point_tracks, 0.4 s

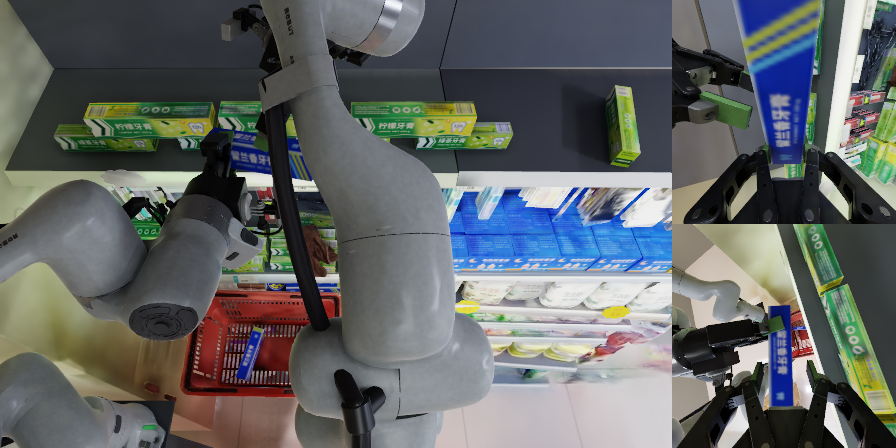R -107 -145 699, -46 60 66, 25 -62 74, 70. L -177 -122 729, 4 -67 74, -1 74 67, 48. Camera 1175, 0 -51 -86
0: (299.5, 70.7, 0.620)
1: (258.6, 146.9, 0.665)
2: (279.2, 120.6, 0.732)
10: (212.1, 195.9, 0.640)
11: (233.2, 167.6, 0.752)
12: (226.9, 133.0, 0.706)

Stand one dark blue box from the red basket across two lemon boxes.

0: (290.9, 91.7, 0.632)
1: (250.7, 164.3, 0.679)
2: (272.1, 136.2, 0.745)
10: (212.8, 195.2, 0.640)
11: (232.2, 157.6, 0.738)
12: (229.5, 143.3, 0.719)
